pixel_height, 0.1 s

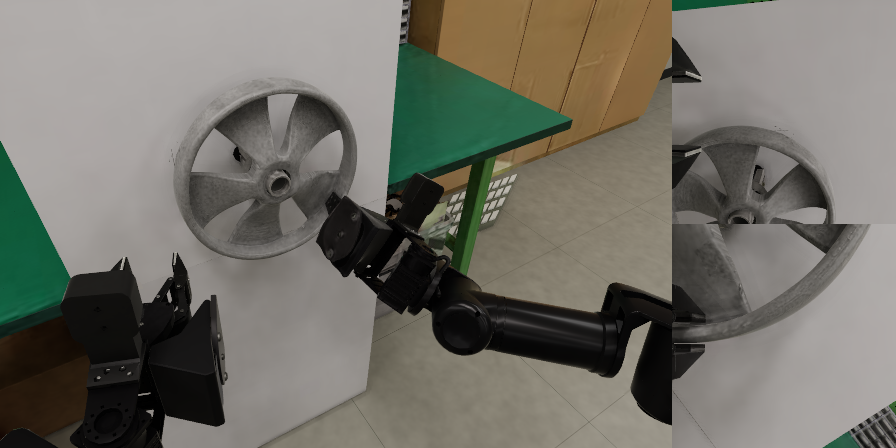R 4 477 644, -46 6 89, 72 61 33, 15. L -216 383 390, -21 -1 98, 98 5 21, 49. Camera 559, 0 63 78, 100 0 0

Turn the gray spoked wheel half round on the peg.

R346189107510500484485 L147280167499505498501
